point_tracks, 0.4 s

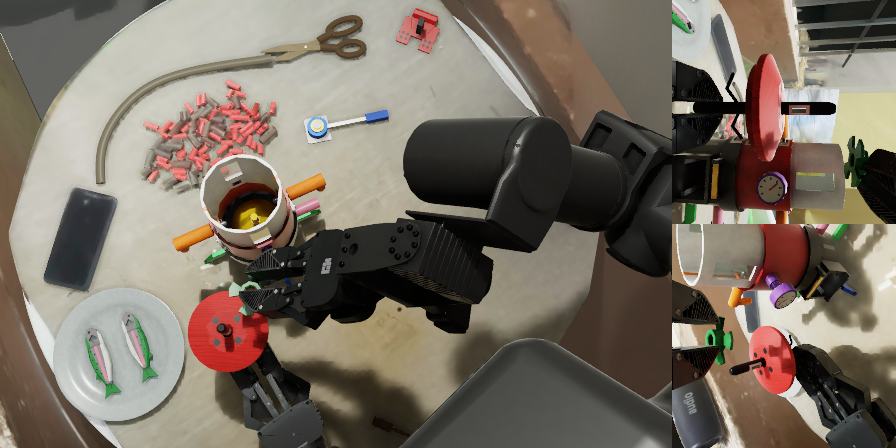R -85 71 754, -69 12 71, -19 92 -35, 21. L -124 146 898, -54 -82 18, 84 -53 12, 12. Camera 1005, 0 -22 -98
0: (333.5, 283.1, 0.668)
1: (260.9, 272.3, 0.761)
2: (251.9, 308.9, 0.747)
10: (287.9, 421.1, 0.876)
11: (249.0, 332.1, 0.900)
12: (227.6, 345.7, 0.896)

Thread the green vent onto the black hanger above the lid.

0: (307.5, 290.4, 0.659)
1: (233.0, 297.0, 0.745)
2: (232.2, 315.9, 0.740)
10: (288.2, 421.1, 0.876)
11: (245.2, 334.6, 0.899)
12: (231.7, 343.2, 0.897)
